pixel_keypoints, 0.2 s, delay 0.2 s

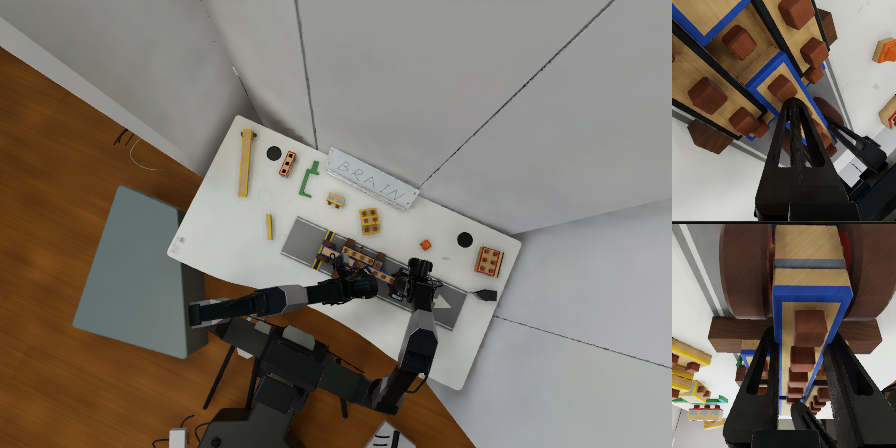R 198 202 1351, -29 -3 96, -40 91 -10, 31. L 110 168 1327, 47 -23 85, 68 -53 -51, 0. Camera 1430, 0 -11 -99

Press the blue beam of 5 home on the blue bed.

R571594503556580502555588504 L515590520528572522524576521
